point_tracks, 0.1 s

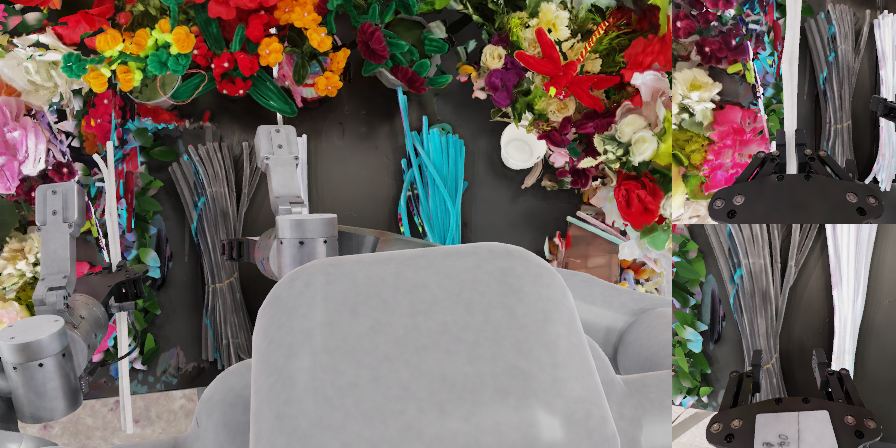R -94 24 1246, -27 -4 96, 96 -5 27, 43. L -241 52 1164, 5 -30 95, 99 -13 -9, 8. Camera 1329, 0 -20 -98
0: (278.0, 251.8, 1.131)
1: (229.2, 246.4, 1.238)
2: (282.0, 243.6, 1.255)
10: (84.7, 314.0, 1.049)
11: (127.3, 270.4, 1.162)
12: (102.9, 273.4, 1.165)

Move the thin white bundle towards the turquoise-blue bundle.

0: (308.0, 246.4, 1.145)
1: (262.5, 239.4, 1.255)
2: (314.0, 239.9, 1.269)
10: (84.5, 314.1, 1.050)
11: (123.9, 270.9, 1.163)
12: (106.1, 273.1, 1.165)
